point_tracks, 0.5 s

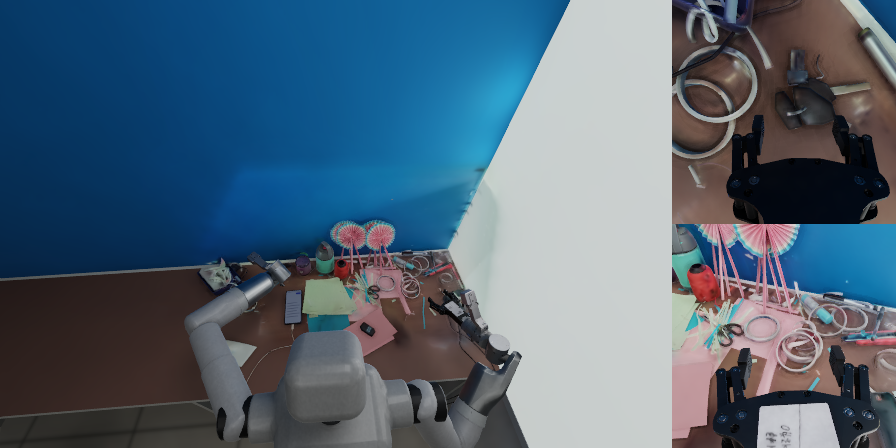R 399 283 1061, -42 -45 79, 90 -31 30, 70. L -335 265 1283, -46 30 84, 60 -59 54, 63. Camera 1189, -1 -67 -74
0: (463.4, 319.5, 0.966)
1: (429.8, 301.7, 1.048)
2: (448.1, 292.6, 1.074)
10: (271.2, 277.1, 1.183)
11: (271.0, 274.5, 1.306)
12: (257.9, 286.9, 1.261)

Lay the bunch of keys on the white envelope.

10: (268.4, 275.4, 1.194)
11: (266.6, 274.9, 1.310)
12: (257.8, 283.1, 1.281)
